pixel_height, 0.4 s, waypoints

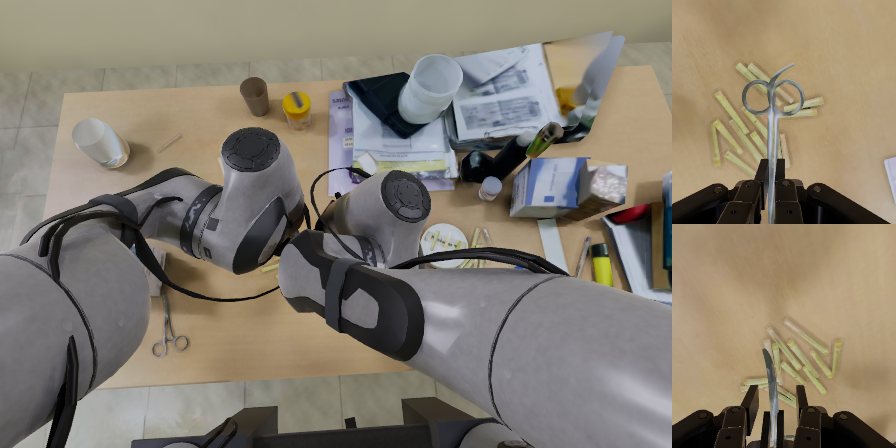R -45 733 198, -37 93 8, -28 -3 -96, 35. L -90 740 216, 3 100 -1, 29 0 96, 9. Camera 839, 0 95 31, 100 0 0

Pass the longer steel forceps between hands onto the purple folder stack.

R313241105503500501501 L292235099500500500491
